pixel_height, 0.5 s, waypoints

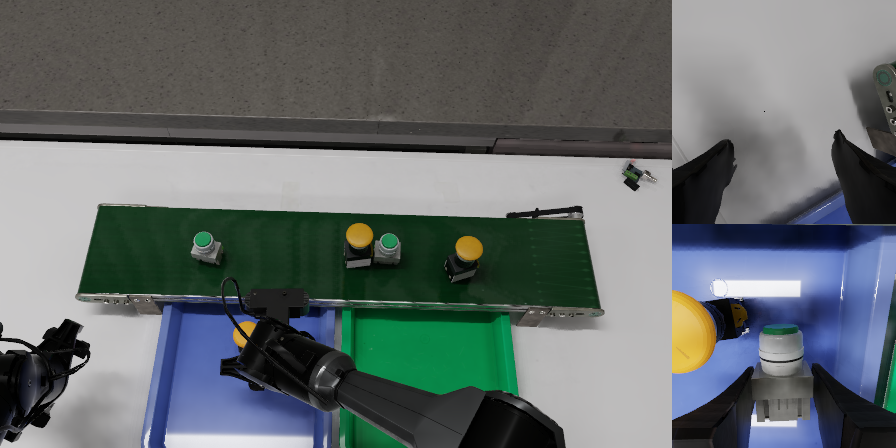R -57 827 222, -2 98 17, 100 1 2, 36. L -339 778 201, -13 95 29, 42 -21 88, 66. Camera 871, 2 88 48, 100 -2 0

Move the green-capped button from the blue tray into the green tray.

R305360071505497506464 L125375098547531486499
